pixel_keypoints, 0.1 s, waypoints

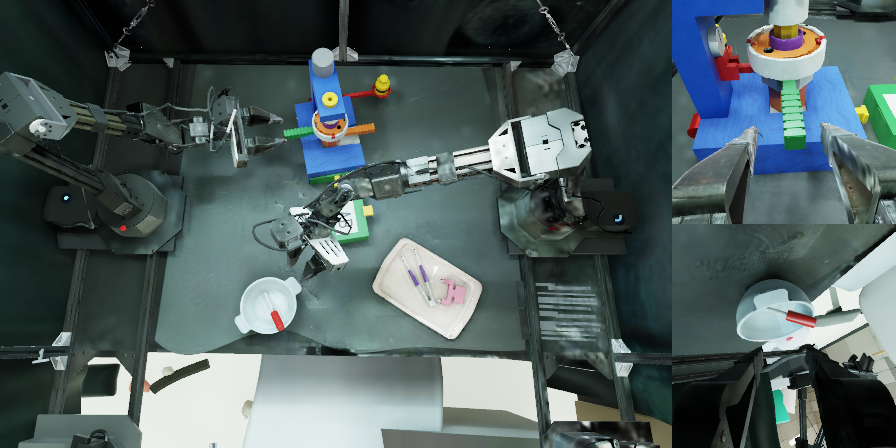R -76 95 863, -46 73 50, 56 68 -47, 35. L -124 -203 944, 95 -11 30, 19 95 -26, 41. Camera 983, 1 -27 -96

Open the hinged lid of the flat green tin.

R533466533486502522499538523 L389368500446380502442348500
